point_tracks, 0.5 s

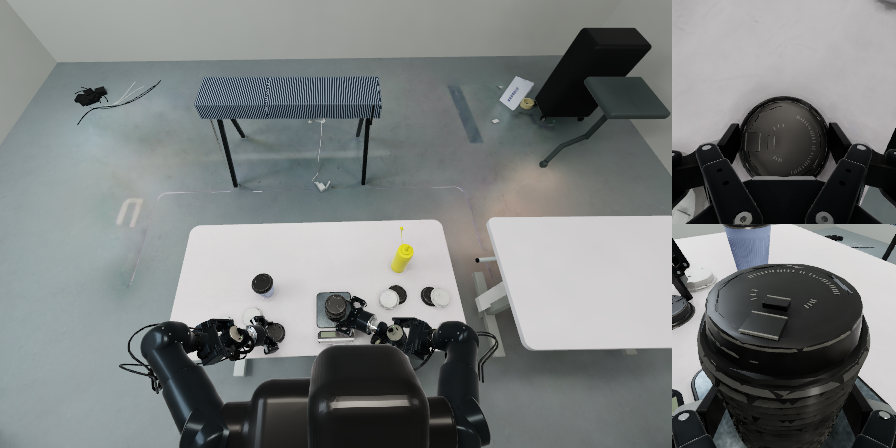R 2 334 1176, -79 -17 59, 49 -76 43, 83. L -237 426 1182, 40 23 89, 51 75 -42, 78. Camera 1252, 1 -49 -87
0: (362.2, 320.6, 1.105)
1: (329.9, 321.4, 1.154)
2: (342.8, 298.1, 1.198)
10: (256.3, 335.6, 1.076)
11: (281.1, 344.0, 1.162)
12: (270.5, 321.4, 1.203)

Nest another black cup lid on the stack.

0: (362.3, 320.6, 1.105)
1: (330.3, 320.8, 1.155)
2: (342.5, 298.6, 1.197)
10: (253.0, 333.1, 1.036)
11: (278.6, 341.2, 1.123)
12: (268.4, 319.5, 1.162)
